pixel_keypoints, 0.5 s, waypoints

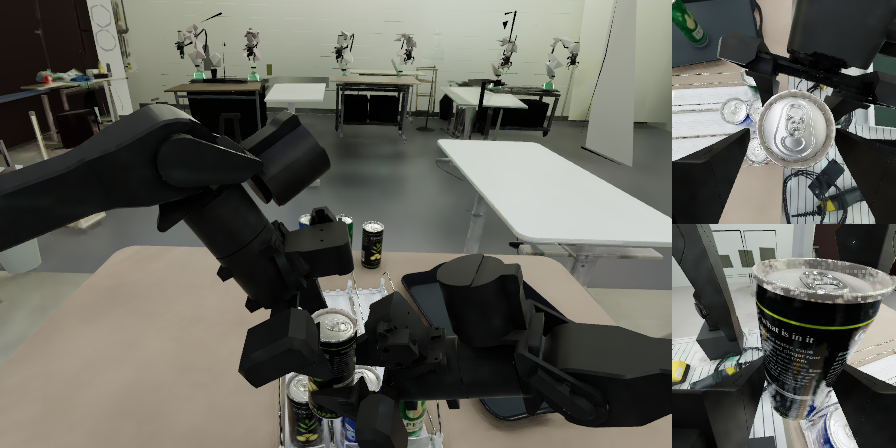R -8 169 416, -90 22 37, 25 -44 86, 48. L -14 123 396, 50 77 40, 4 44 -90, 76. Camera 552, 2 -88 -47

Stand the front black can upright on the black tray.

R601714497490739542496712454 L394534483462714488466620481
